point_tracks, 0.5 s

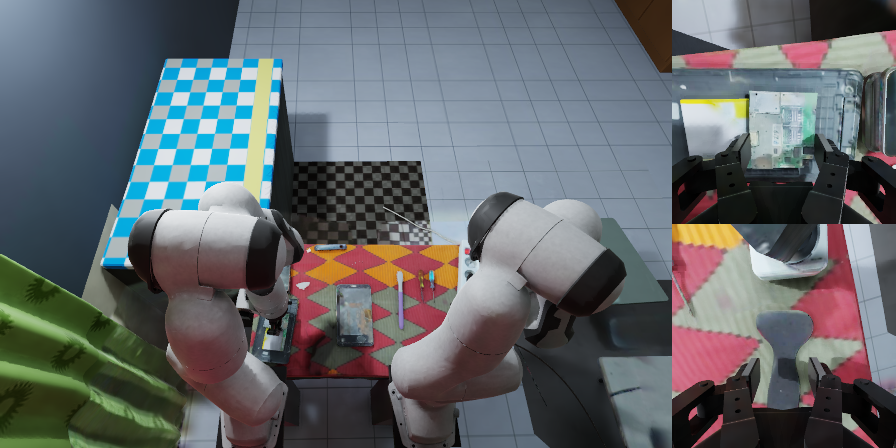R 380 285 1122, -1 49 87, 96 24 -12, 42. L -166 278 1134, 0 48 88, 11 -87 47, 53. Camera 1156, 1 -49 -87
0: (479.4, 309.3, 1.018)
1: (455.0, 318.5, 1.126)
2: (476.3, 324.2, 1.118)
10: (274.1, 306.3, 1.029)
11: (282.1, 305.9, 1.151)
12: (277.6, 330.4, 1.117)

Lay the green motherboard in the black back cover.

0: (479.5, 309.3, 1.018)
1: (455.0, 318.5, 1.126)
2: (476.4, 324.2, 1.119)
10: (274.0, 305.0, 1.033)
11: (281.2, 307.8, 1.152)
12: (277.6, 327.4, 1.123)
